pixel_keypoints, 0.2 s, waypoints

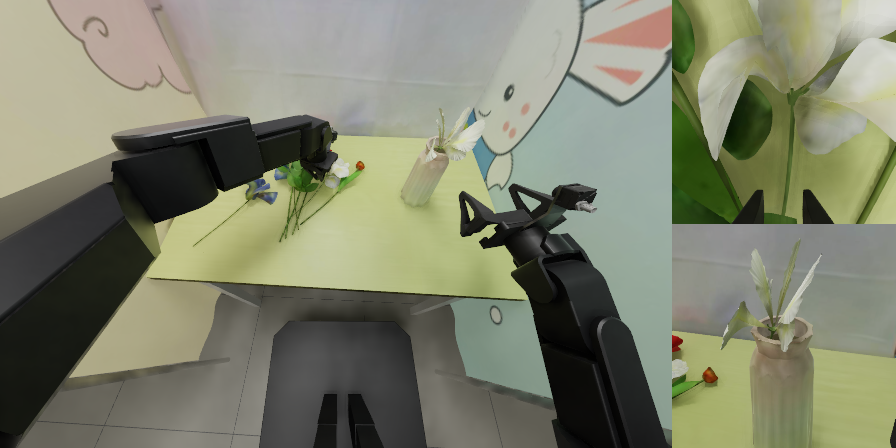R 283 -55 385, -17 -81 56, 99 -15 8, 99. L -52 -148 659, 0 46 89, 89 40 -21, 17. Base. Camera 550, 0 -49 -87

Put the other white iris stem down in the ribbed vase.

R698540498621463501682449504 L481385499491434498478426501 B500500500
